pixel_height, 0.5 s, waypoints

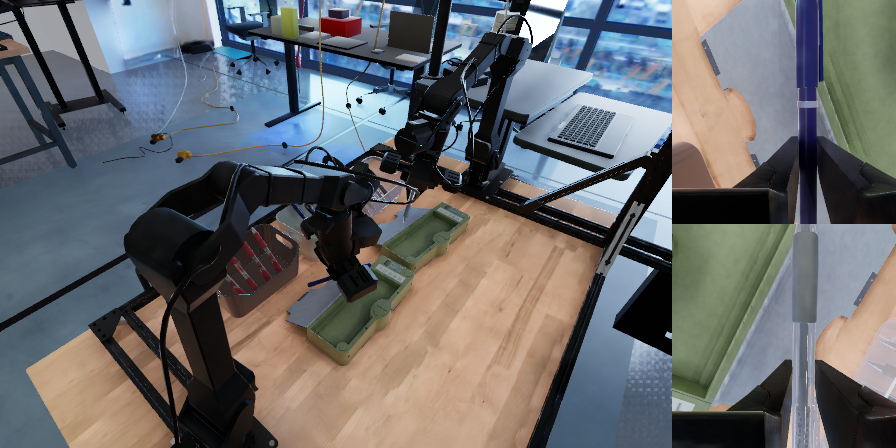R 188 524 738, -16 99 0, -94 -15 31, 10. L 3 530 486, 5 98 20, 49 15 -86, 8. Camera 629, 0 64 77, 100 0 0

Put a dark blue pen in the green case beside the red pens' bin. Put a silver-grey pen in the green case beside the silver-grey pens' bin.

R417208094483531499490 L343285090497469483492
